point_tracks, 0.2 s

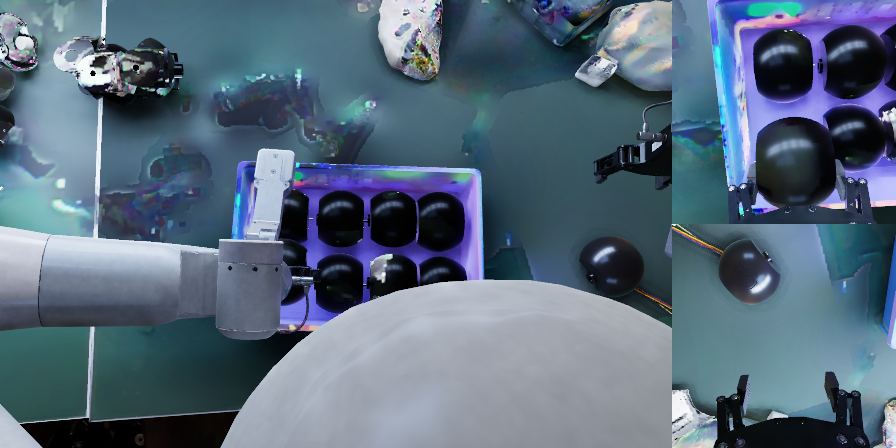R 379 -60 757, -1 27 96, -99 -11 2, 70. L -75 66 796, 1 3 100, 100 4 -1, 68. Camera 899, 0 -27 -96
0: (688.4, 137.9, 0.642)
1: (668.8, 180.4, 0.756)
2: (598.1, 173.0, 0.758)
10: (268.9, 278.7, 0.676)
11: (312.6, 274.7, 0.796)
12: (247.1, 272.2, 0.797)

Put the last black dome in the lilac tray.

0: (690.5, 137.3, 0.642)
1: (672.2, 179.2, 0.756)
2: (600.5, 172.3, 0.759)
10: (268.8, 278.9, 0.676)
11: (297.2, 274.3, 0.796)
12: (262.3, 272.9, 0.797)
